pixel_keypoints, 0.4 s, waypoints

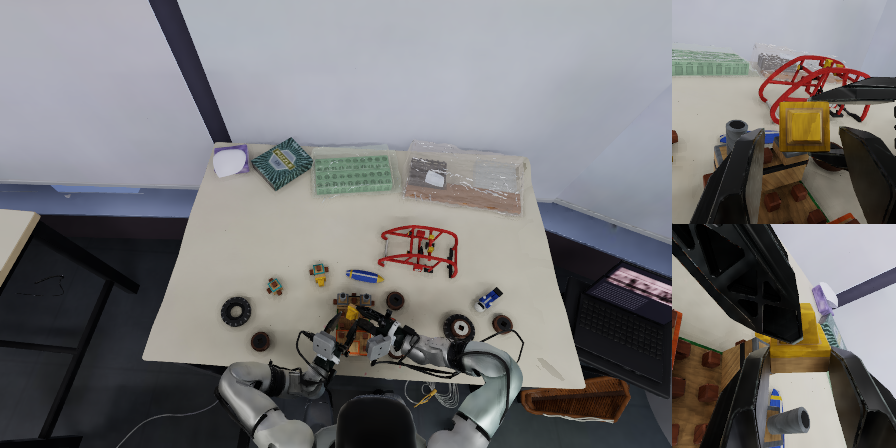R 57 231 894, -84 -37 41, 14 -86 -50, 31. L 28 242 885, 51 -77 39, 84 34 -43, 42. Camera 1021, 0 -48 -88

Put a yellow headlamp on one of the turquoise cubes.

R565670500521642496524627504 L488704503522647503504632499
